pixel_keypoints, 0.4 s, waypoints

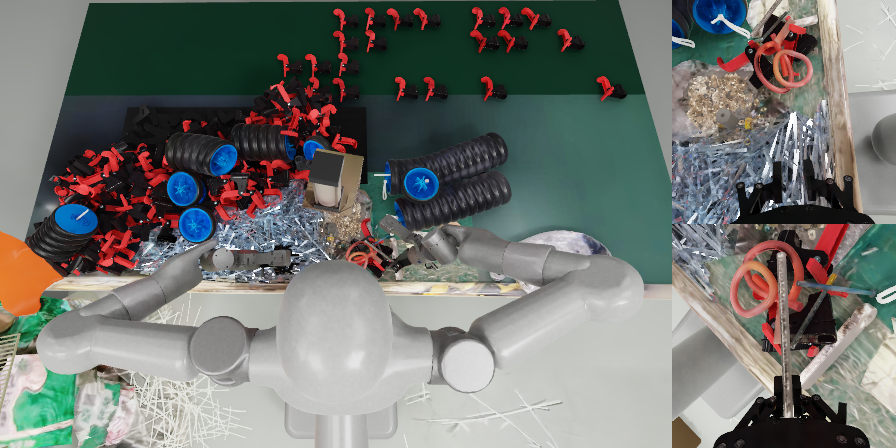R 185 124 1167, -33 25 91, 67 -62 41, 8. L -131 111 1140, 73 6 69, 6 99 -15, 20. Camera 1281, -1 -30 -95

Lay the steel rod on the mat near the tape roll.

R606515492583514501585507493 L425554500459565499458542501
